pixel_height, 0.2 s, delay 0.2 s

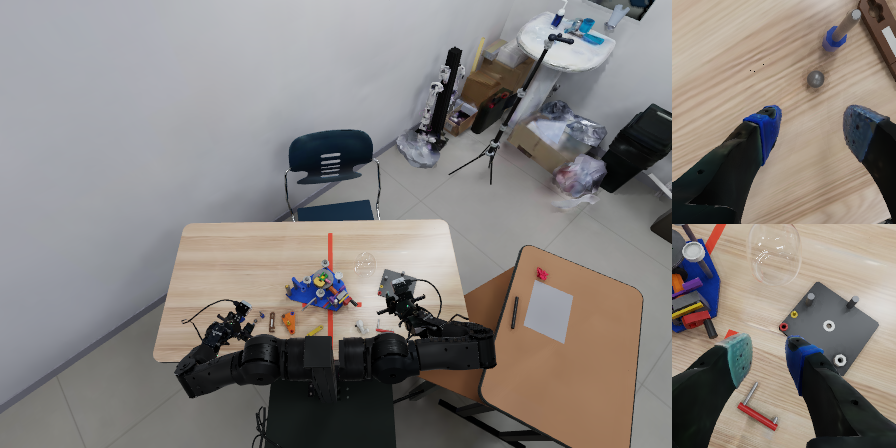R 182 1151 436, -26 64 73, 94 0 33, 20. L -339 1312 379, 25 87 43, 86 0 -51, 41. Camera 1359, -1 85 53, 100 1 0

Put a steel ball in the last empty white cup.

R392292208500500500501 L249322046500500499499
